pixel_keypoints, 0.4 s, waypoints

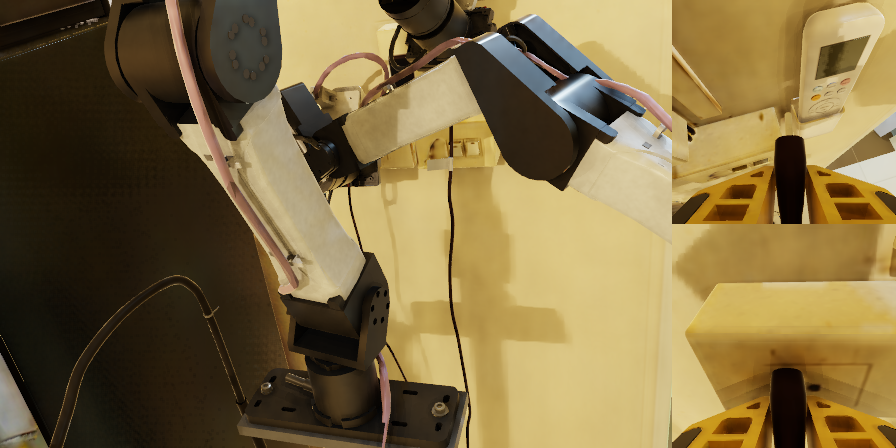R 35 -98 901, 34 -20 92, 94 -2 -35, 15. L 170 -192 752, 56 20 80, 80 13 -59, 15. Camera 1687, -18 -88 -44

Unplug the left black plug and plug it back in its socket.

R497416499518400496531399503 L597196500647264506632265494
